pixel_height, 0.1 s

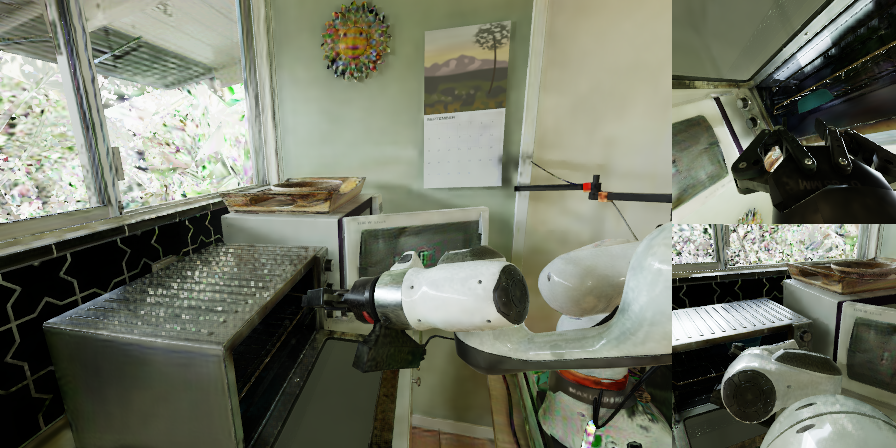R -46 278 547, -71 32 62, -70 -43 -58, 54. Camera 476, -1 22 97, 100 4 0

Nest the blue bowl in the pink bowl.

R312294207530488499499
